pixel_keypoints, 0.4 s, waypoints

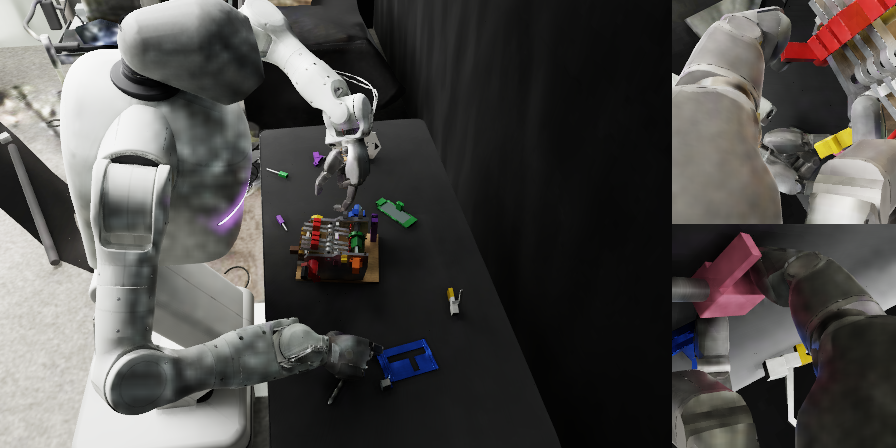R 63 293 1164, 27 27 92, -86 -37 36, 23, tips -45 -79 196, -43 -110 197, -24 -78 97, -5 -82 91, 16 -87 80. L -20 -66 1253, -63 70 34, 77 61 17, 47, tips -50 67 199, -48 124 199, -25 77 99, -5 79 94, 14 83 85. Camera 1058, 0 -69 -73

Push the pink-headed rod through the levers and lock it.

R514682500531688503523683496t503495498i502506498 L523409500503475500481447499t500501500
